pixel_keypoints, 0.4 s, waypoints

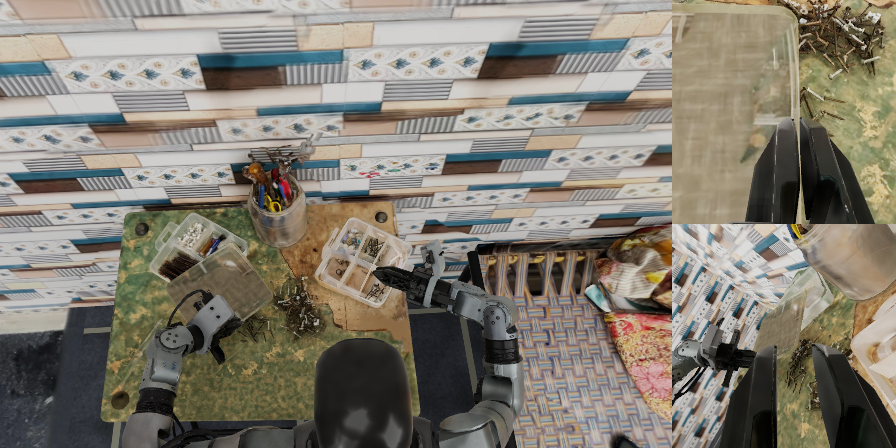R 82 91 971, -91 -29 30, 34 -11 93, 18. L -198 199 1042, 58 -10 81, 61 71 -36, 2. Camera 1095, 1 -45 -89

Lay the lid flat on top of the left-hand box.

R605605500541577497546570503 L355625527397598533391591529
